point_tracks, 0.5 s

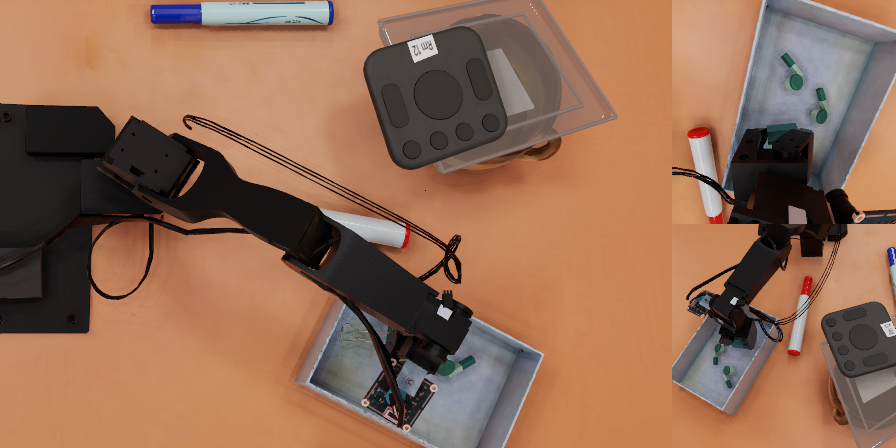R 46 84 691, -19 14 97, -17 97 -18, 26. Camera 704, 20 -13 -97
0: (454.5, 337.7, 0.574)
1: (406.8, 310.9, 0.695)
2: (396.5, 375.0, 0.687)

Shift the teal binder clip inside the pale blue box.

0: (448.7, 347.9, 0.571)
1: (372.4, 330.2, 0.684)
2: (390.7, 351.2, 0.687)
